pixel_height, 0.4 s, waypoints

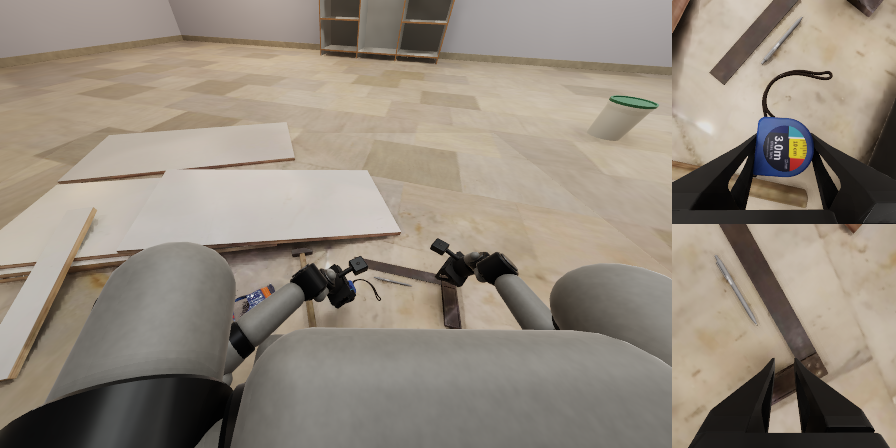R 369 650 391, -26 92 29, 70 -3 71, 23. L 43 635 322, 46 87 20, 43 -1 -90, 60. Base. Camera 738, 1 72 69, 100 -2 0

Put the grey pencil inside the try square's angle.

R478279105503546502501 L387292080499506500459 B500500500
